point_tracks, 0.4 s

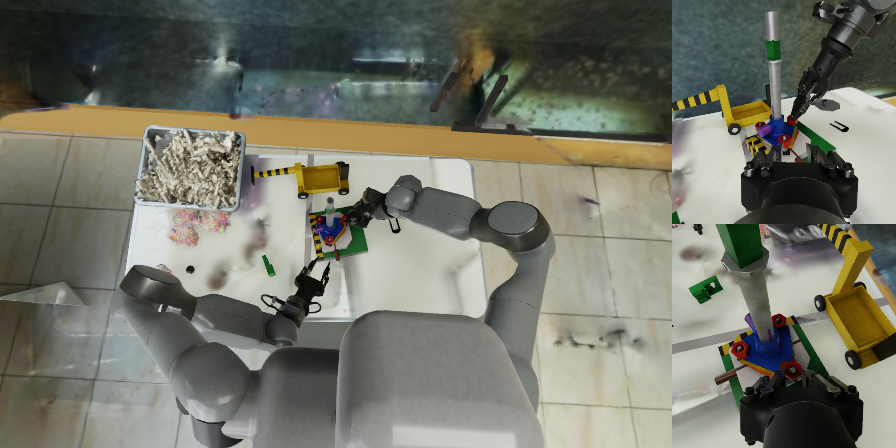R 36 -17 1371, -48 16 86, 24 -92 31, 25. L -39 115 1272, 37 -65 67, 91 40 -12, 37. Camera 1388, 1 -31 -95
0: (366.8, 212.0, 1.268)
1: (345.4, 225.0, 1.364)
2: (348.5, 212.6, 1.378)
10: (307.0, 290.7, 1.192)
11: (331.8, 265.1, 1.269)
12: (314.9, 257.5, 1.275)

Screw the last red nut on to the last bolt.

0: (364.6, 214.8, 1.265)
1: (345.7, 222.8, 1.369)
2: (347.8, 217.5, 1.375)
10: (307.0, 290.7, 1.192)
11: (331.8, 265.1, 1.268)
12: (314.9, 257.5, 1.275)
